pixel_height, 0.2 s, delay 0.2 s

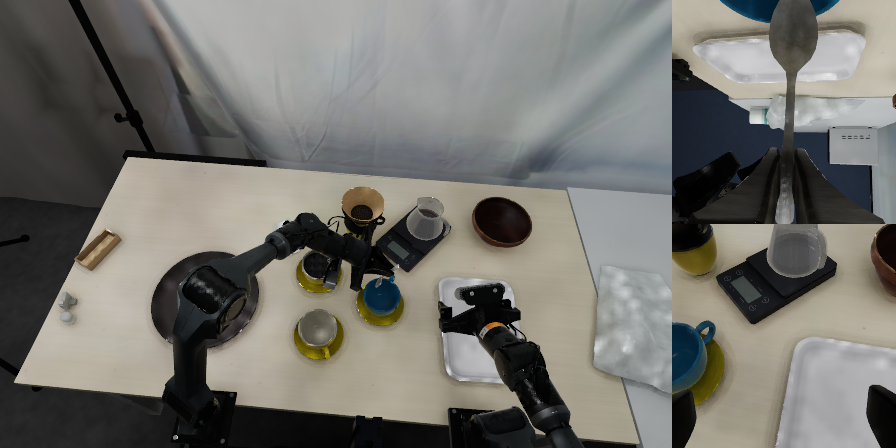R 293 828 349, -11 67 73, 99 0 15, 99. L 131 835 435, 83 52 -20, 24 0 97, 7. Camera 1023, 1 83 56, 100 -2 0

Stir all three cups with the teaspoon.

R465304195500500500501 L391273179496499498493
